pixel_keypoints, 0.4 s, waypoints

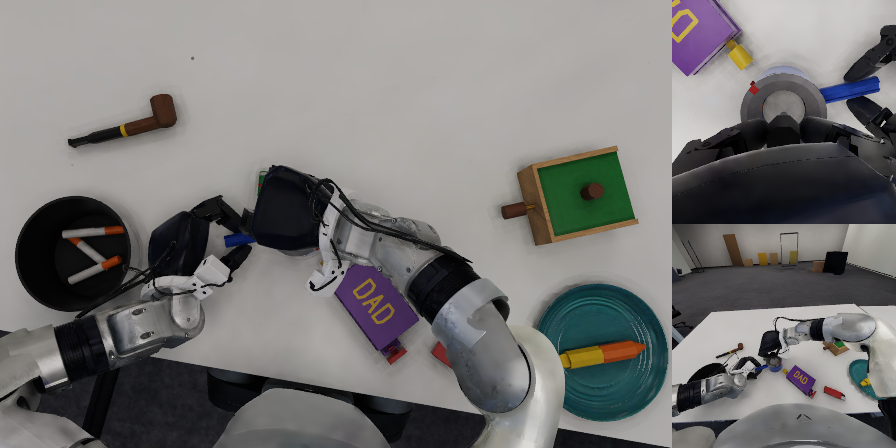R -51 -1 665, 1 11 99, -100 -4 1, 23, tips -19 65 119, -20 103 119, -53 46 56. L -125 20 728, 67 -4 74, -16 -98 10, 15, tips 6 73 122, 12 104 121, 51 52 62. Camera 751, 0 -10 -99

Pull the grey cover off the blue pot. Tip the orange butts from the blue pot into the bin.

R447480498466497499449502498 L325531500405511499407534501t500500500
